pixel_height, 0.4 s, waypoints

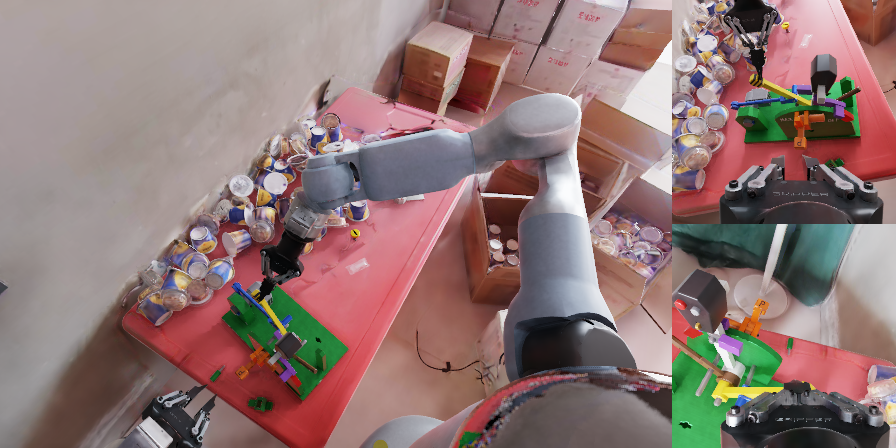R -157 729 355, -49 77 -42, -85 -32 41, 0. L -210 668 155, 15 77 62, 74 32 -58, 20. Camera 906, 0 80 60, 100 0 0

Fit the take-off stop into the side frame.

R267293197500500500500 L208393238500500500501
